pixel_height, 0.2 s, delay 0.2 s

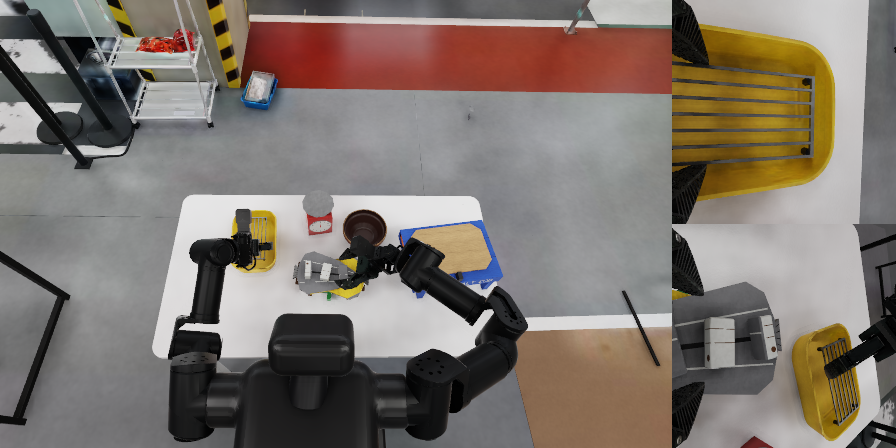R 29 1242 527, -70 70 13, 20 1 98, 78. L -268 1318 656, -3 87 50, 100 0 5, 87. Camera 1374, 2 87 49, 100 -2 0

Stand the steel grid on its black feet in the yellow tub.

R337271132500500500499 L256251014496500499485
